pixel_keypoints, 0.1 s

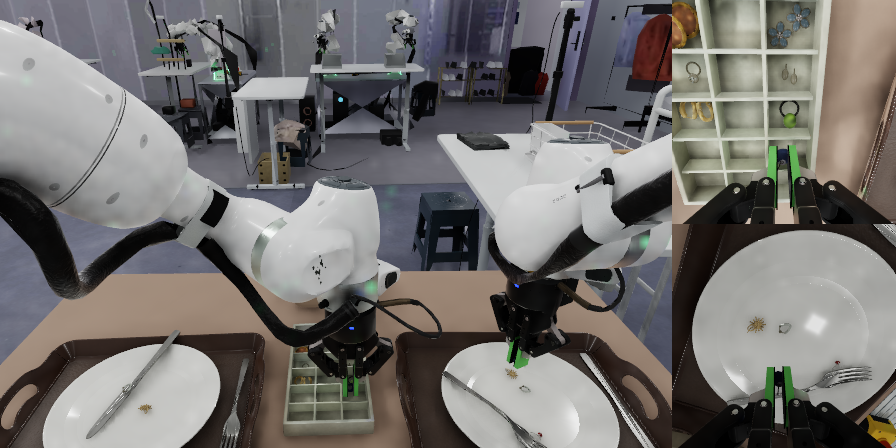R 286 209 678, 1 90 44, 42 40 -81, 10. L 23 258 691, 1 90 43, 100 -2 1, 12. Camera 572, -1 -90 -44

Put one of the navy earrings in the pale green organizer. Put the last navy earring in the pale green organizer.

R695604500676691494686704506 L514652501528740501500741501
